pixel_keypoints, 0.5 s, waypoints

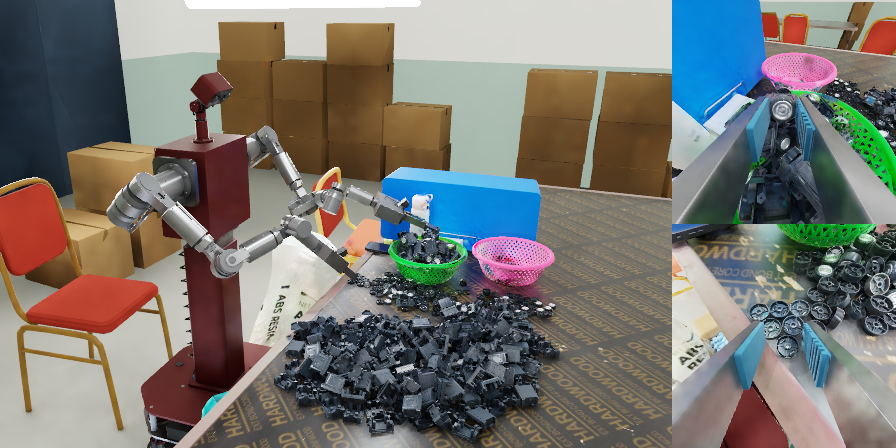R 47 163 1969, 63 55 55, 47 31 -83, 33. L 283 -5 2004, 91 39 12, -2 33 -94, 23. Camera 863, 0 -94 -34

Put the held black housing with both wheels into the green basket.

R491552502512578495515582509 L552488504585513502583505508
